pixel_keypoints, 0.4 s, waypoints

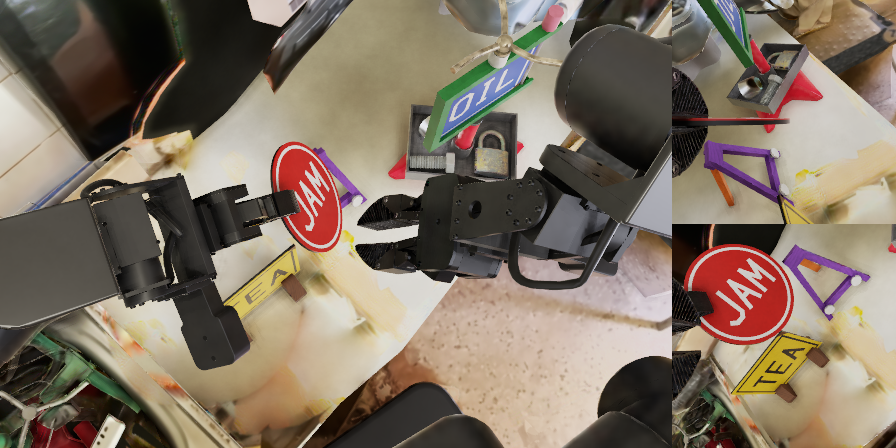R 38 12 695, -52 7 85, -12 98 -16, 17. L -59 -21 791, 47 -16 87, -82 27 50, 5. Camera 1040, 0 -31 -95

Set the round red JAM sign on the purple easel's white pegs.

R616507500539489500535549499 L381491593450454562462457564
